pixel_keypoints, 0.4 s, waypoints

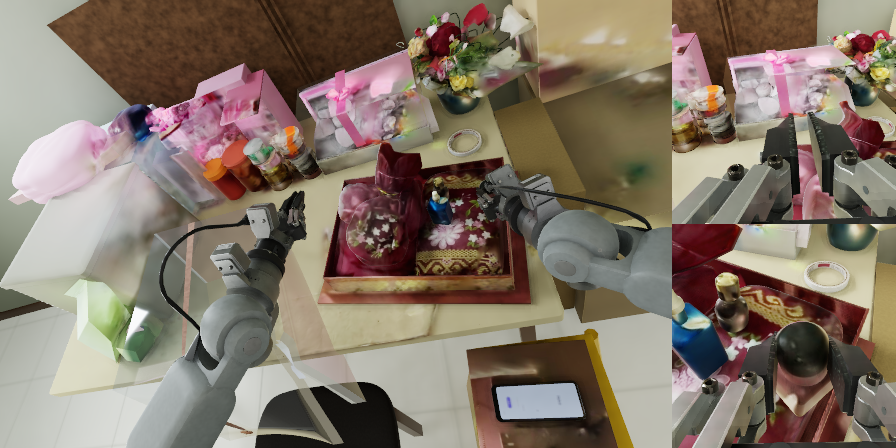R 307 -75 835, -4 -34 94, 87 -48 -13, 32. L -71 -54 778, 24 -67 70, 90 -11 -42, 9. Camera 862, -40 -53 -75

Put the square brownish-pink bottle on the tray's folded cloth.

R631535499605505497613498503 L375566514408493509400494504
